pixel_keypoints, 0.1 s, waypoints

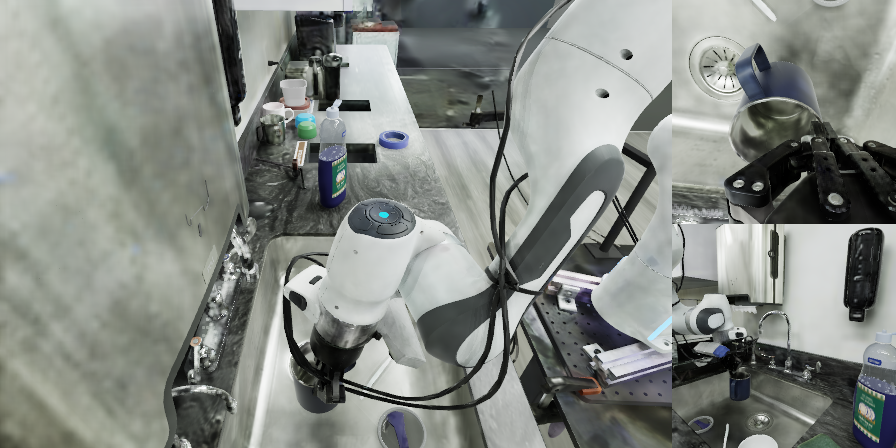R -26 261 587, -22 78 59, 14 62 -77, 6. Camera 736, 0 -78 -62

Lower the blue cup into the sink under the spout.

R475706548460757536461775544
